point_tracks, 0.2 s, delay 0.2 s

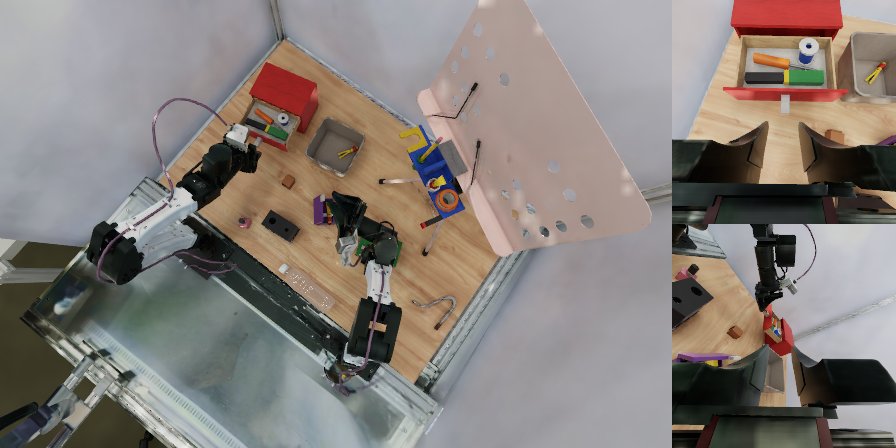R -9 -62 879, -90 -43 -4, 29 -53 -80, 34. L -268 -235 1009, 36 -72 60, 91 41 -6, 46. Camera 1087, 1 -15 -99
0: (371.7, 220.1, 0.884)
1: (330.1, 207.0, 0.900)
2: (335.6, 195.6, 0.857)
10: (230.6, 173.6, 0.937)
11: (260.9, 154.3, 1.007)
12: (242.3, 146.1, 1.011)

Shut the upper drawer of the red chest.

10: (234.6, 168.2, 0.948)
11: (264.8, 149.2, 1.015)
12: (246.4, 140.8, 1.019)
